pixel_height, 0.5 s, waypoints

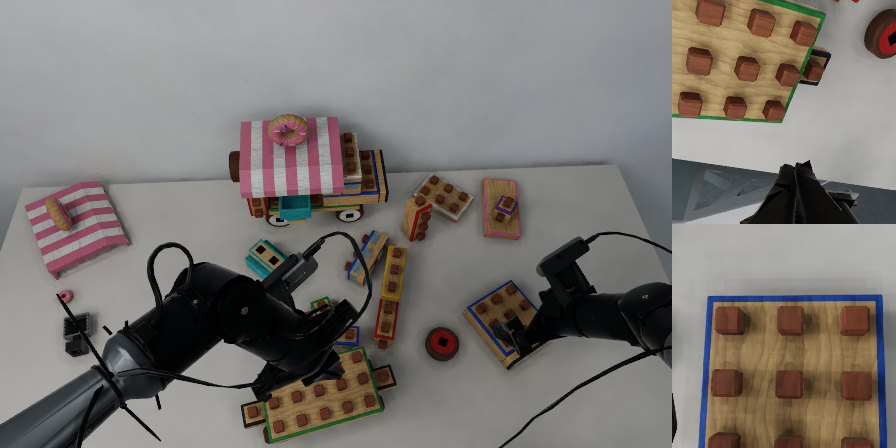R 289 732 304, -33 87 38, 84 8 54, 99. L -3 614 186, 46 89 0, 74 -38 55, 0. Camera 800, 0 84 54, 100 0 0

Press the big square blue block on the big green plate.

R499312016504504494501 L334367186
